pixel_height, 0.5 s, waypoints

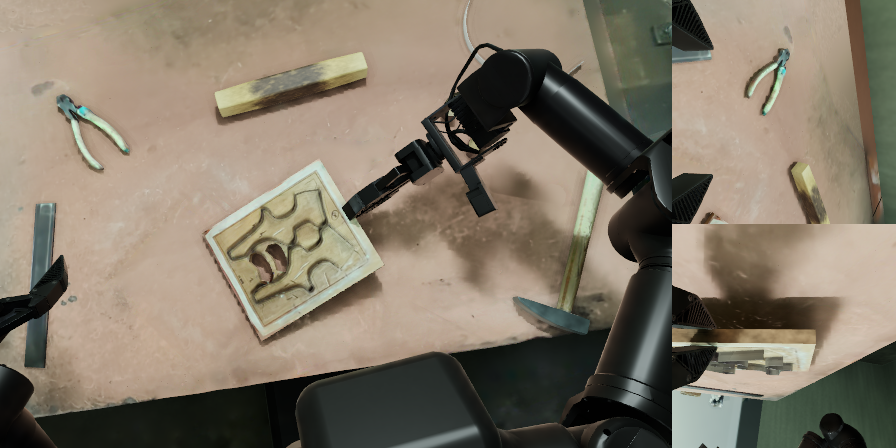R 30 863 219, -77 45 -45, -38 -89 -23, 15. L -437 759 138, 20 58 79, 97 -2 -23, 103. Camera 921, 0 98 22, 100 0 0

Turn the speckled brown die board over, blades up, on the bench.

R355212044498500501485
